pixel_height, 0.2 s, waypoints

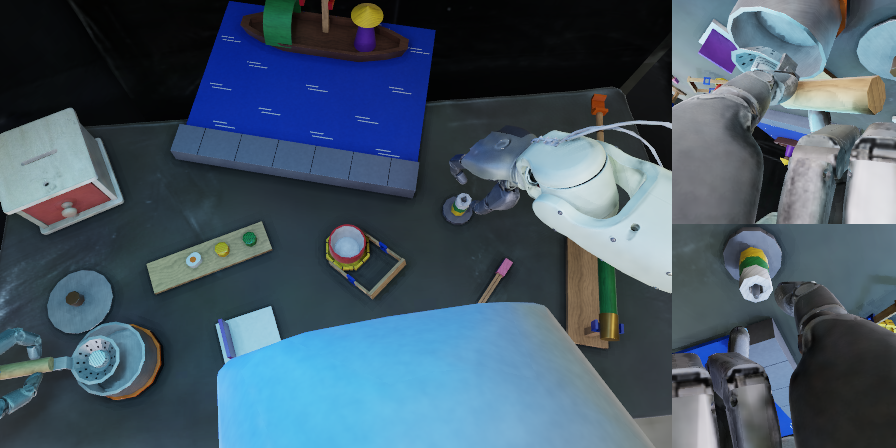R 222 704 330, 0 100 0, 29 0 -96, 34, tips -44 -74 199, -40 -115 198, -20 -77 98, -1 -80 91, 17 -86 81. L -401 659 50, 39 90 18, -30 -5 95, 16, tips -43 85 193, -42 110 193, -20 75 101, 0 78 94, 18 84 83. Camera 791, 0 93 36, 100 0 0

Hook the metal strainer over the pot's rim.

R471191087499500499502t501499500i500501500m500500500 L039366127500500500484t500500500i500500500
